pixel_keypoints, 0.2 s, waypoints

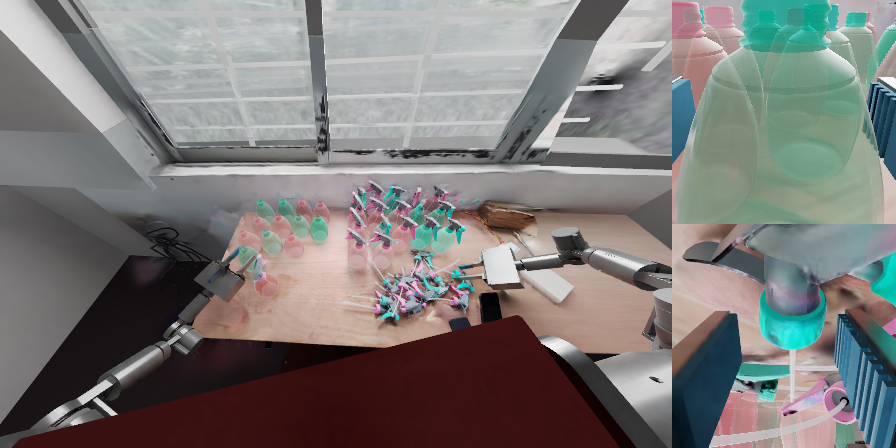R 509 194 753, -62 32 72, -30 75 -59, 38. L -361 121 745, 46 -69 55, 89 36 -30, 66. Base. Head -11 51. Camera 754, 0 -62 -78

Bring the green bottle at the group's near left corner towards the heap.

R662565503625564498626580508 L386584500417551503403540497 E501500
